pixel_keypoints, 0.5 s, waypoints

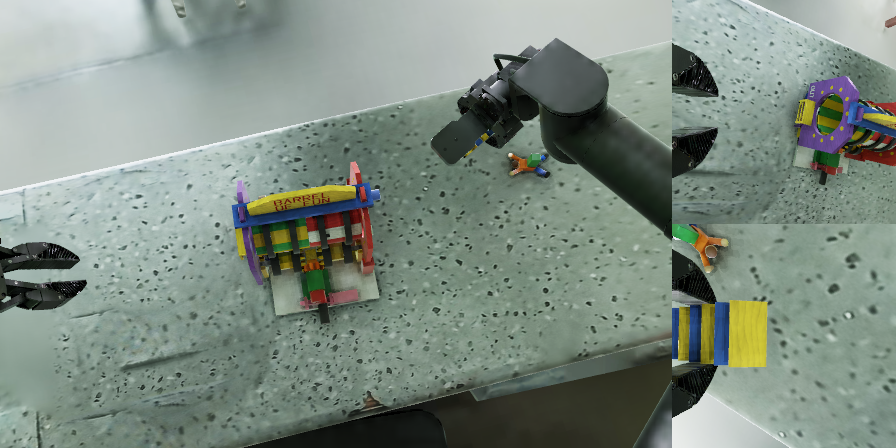R 245 -169 1058, 3 6 100, -66 -75 7, 50. L -352 67 827, 52 3 85, 40 87 -28, 27. Camera 1018, 0 -31 -95

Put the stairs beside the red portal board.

R611423465584474461579451462 L147581500242601499231550501
